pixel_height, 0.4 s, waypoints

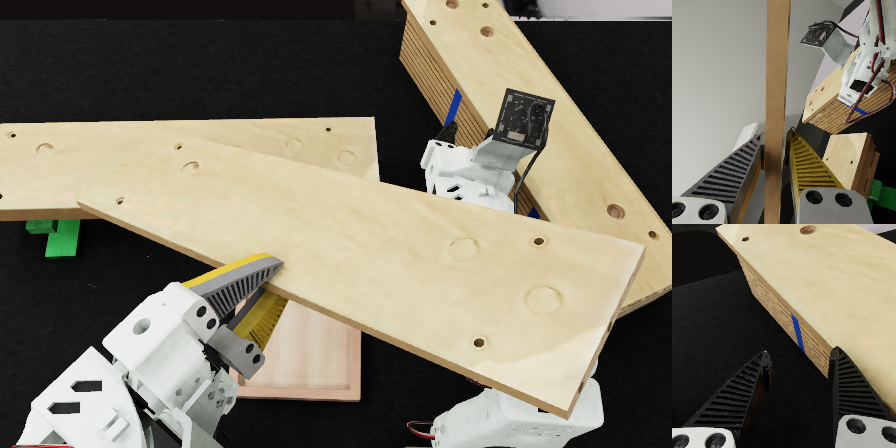R 142 474 317, 6 42 91, 98 16 -13, 26. L -27 337 119, 63 5 77, 34 88 -33, 8. Camera 573, 3 90 43, 100 -3 0

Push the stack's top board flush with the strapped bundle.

R483135100500500500499 L275288232500500500492
